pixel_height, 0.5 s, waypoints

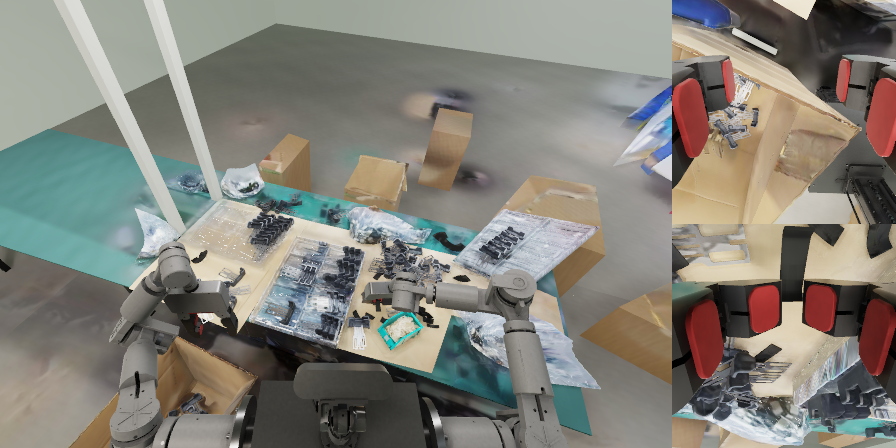R 228 1173 693, -3 92 38, -100 -1 -5, 3. L -403 1081 497, 1 100 -1, 100 -1 1, 106. Camera 1238, 2 71 70, 100 -3 0

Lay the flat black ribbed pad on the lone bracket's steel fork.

R376288162508474505497 L216331156
